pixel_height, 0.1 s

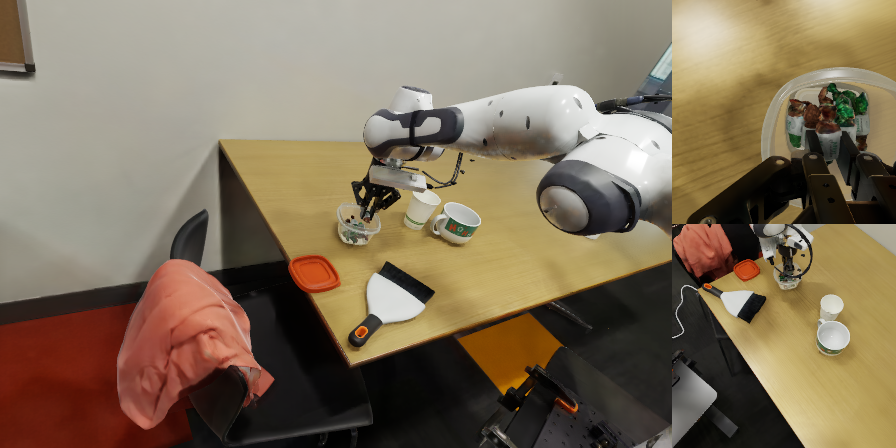R 254 576 907, 1 100 -2, -99 1 -10, 18. Camera 666, 16 56 81, 96 -28 0

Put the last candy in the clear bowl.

R364216078502502501482
